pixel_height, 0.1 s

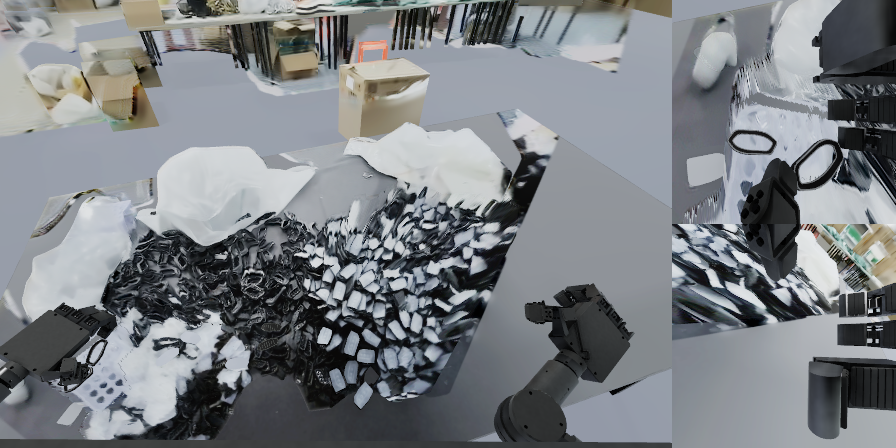R 457 610 360, -15 69 71, -99 -6 -14, 58, tips -59 -58 142, -74 -124 140, -50 -142 138, -6 -90 63. L -573 727 323, -17 99 0, -11 -2 99, 53, tips -57 79 131, -70 148 128, -39 154 127, -11 105 32. Base. Camera 831, 0 70 71, 100 0 0

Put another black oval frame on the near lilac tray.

R549310221500500500503t500499500i500500500m500500500r500500500 L090354092498500501499t500500500i500500500 B500500500
